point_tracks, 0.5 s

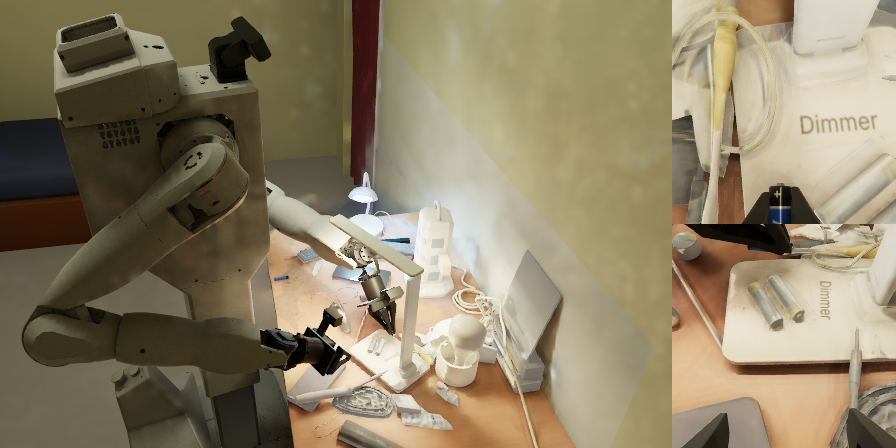R 8 303 1376, 62 18 76, 64 43 -63, 54. L 143 275 1505, 37 93 -7, -85 31 -43, 9. Camera 1141, 0 -83 -56
0: (305.9, 350.5, 1.285)
1: (329.5, 342.5, 1.399)
2: (349.5, 360.3, 1.353)
10: (373.5, 286.5, 1.514)
11: (386.3, 331.6, 1.499)
12: (395.4, 327.3, 1.512)

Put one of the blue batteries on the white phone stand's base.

0: (305.8, 350.6, 1.285)
1: (329.4, 342.6, 1.399)
2: (349.5, 360.4, 1.352)
10: (378.3, 298.5, 1.495)
11: (392.9, 343.7, 1.480)
12: (399.1, 340.6, 1.489)
